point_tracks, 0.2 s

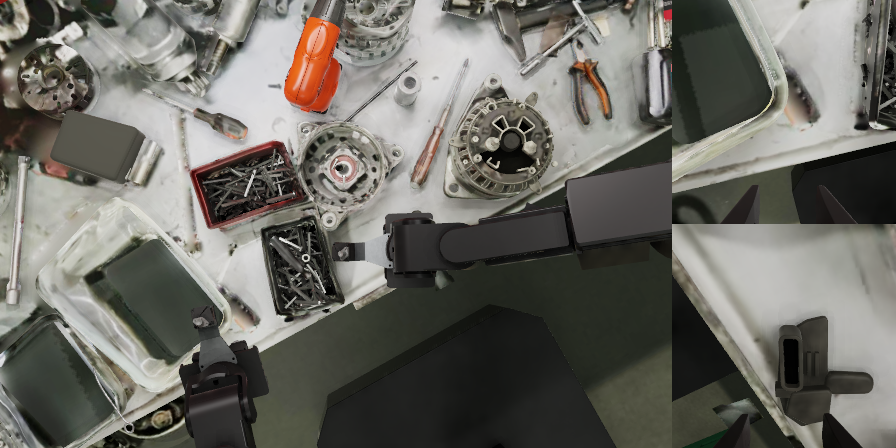R 101 42 1124, -1 7 100, -3 -100 7, 33. L -148 174 1042, -8 -27 96, 97 -25 2, 25. Camera 1212, 0 -7 -100
0: (412.7, 249.7, 1.004)
1: (404.5, 270.1, 1.122)
2: (403.4, 234.5, 1.125)
10: (222.8, 393.2, 0.927)
11: (243.9, 346.7, 1.042)
12: (212.0, 354.9, 1.042)

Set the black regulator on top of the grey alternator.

0: (417.1, 248.9, 1.002)
1: (408.5, 269.1, 1.120)
2: (407.5, 232.3, 1.123)
10: (222.8, 393.2, 0.927)
11: (244.1, 346.7, 1.043)
12: (211.7, 355.0, 1.042)
